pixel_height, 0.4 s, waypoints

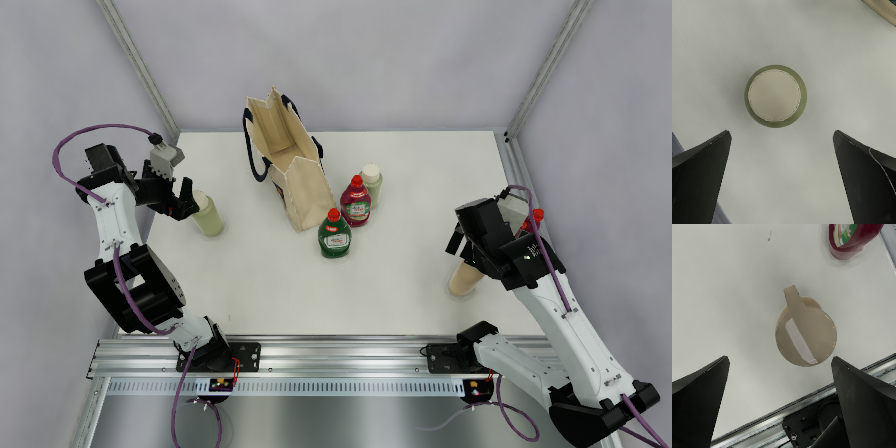R 300 721 361, 30 72 62, 89 3 -46, 85. L -394 750 523, 39 69 61, 86 -4 -51, 85. Camera 938, -1 86 52, 100 1 0

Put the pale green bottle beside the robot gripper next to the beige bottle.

R485258245504507490501 L183200188500500500500
